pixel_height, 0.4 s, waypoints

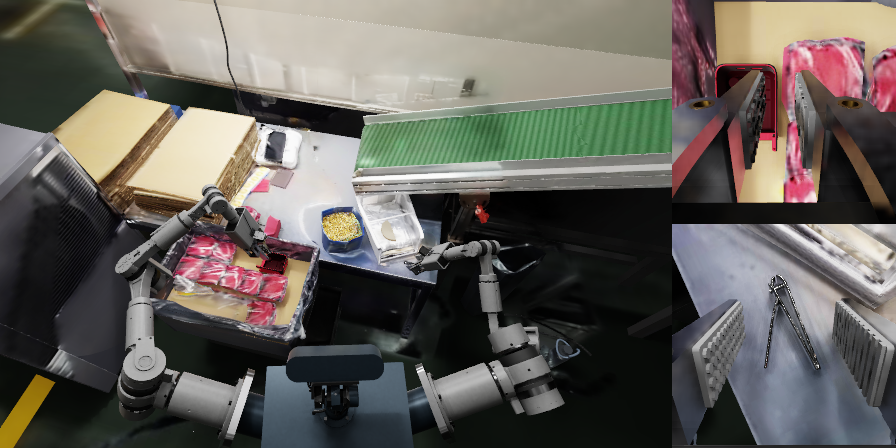R 286 1276 683, -38 87 32, 64 -1 77, 49. L -255 1130 642, 33 94 -9, -23 -1 -97, 16. Camera 1311, -1 83 56, 100 1 0

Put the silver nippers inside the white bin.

R412264020499500500499 L265254181500500500502
